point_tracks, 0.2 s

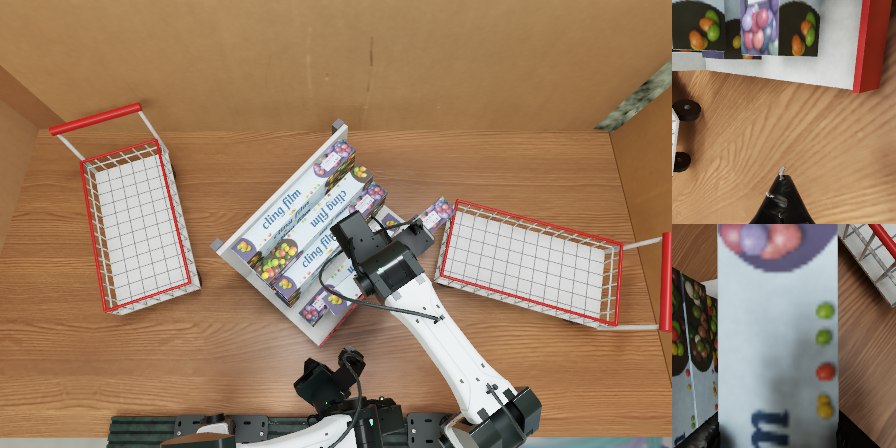R 108 62 802, 25 -8 97, 64 76 -10, 37. L -55 289 825, -40 -34 85, 54 66 51, 0. Camera 988, 0 -32 -95
0: (381.5, 265.8, 0.686)
1: (380.6, 244.1, 0.805)
2: (399.1, 265.9, 0.799)
10: (331.9, 406.3, 0.723)
11: (312.2, 366.4, 0.830)
12: (306.5, 361.7, 0.820)

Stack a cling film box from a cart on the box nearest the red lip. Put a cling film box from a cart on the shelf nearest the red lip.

0: (368.6, 269.2, 0.700)
1: (373.8, 253.8, 0.818)
2: (380.6, 261.0, 0.816)
10: (331.1, 406.3, 0.722)
11: (311.4, 366.2, 0.830)
12: (305.7, 361.5, 0.820)
